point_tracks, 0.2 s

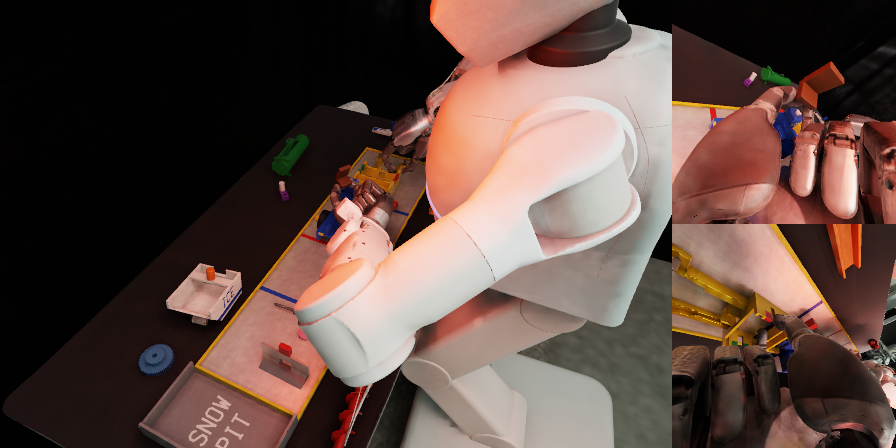R 163 -142 1181, -12 80 59, 89 35 -29, 18, tips -50 -79 195, -47 -104 195, -28 -77 96, -8 -81 90, 9 -89 81. L 14 -85 997, -53 -73 43, 83 -35 42, 15, tips -49 81 192, -49 106 193, -29 79 95, -10 81 92, 9 87 82. Camera 765, 0 -73 -68
0: (408.4, 127.0, 1.110)
1: (391.9, 167.4, 1.186)
2: (405.3, 171.9, 1.175)
3: (-0.050, -0.079, 0.195)
4: (-0.047, -0.104, 0.195)
5: (-0.028, -0.077, 0.096)
6: (-0.008, -0.081, 0.090)
7: (0.009, -0.089, 0.081)
10: (373.1, 225.1, 0.945)
11: (348.9, 182.8, 1.004)
12: (335.6, 187.9, 0.989)
13: (-0.049, 0.081, 0.192)
14: (-0.049, 0.106, 0.193)
15: (-0.029, 0.079, 0.095)
16: (-0.010, 0.081, 0.092)
17: (0.009, 0.087, 0.082)

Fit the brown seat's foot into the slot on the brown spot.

0: (408.4, 127.0, 1.110)
1: (391.5, 167.2, 1.186)
2: (405.6, 172.0, 1.175)
3: (-0.049, -0.080, 0.194)
10: (367.4, 232.6, 0.945)
11: (334.1, 195.5, 1.000)
12: (327.1, 199.5, 0.991)
17: (0.009, 0.088, 0.082)
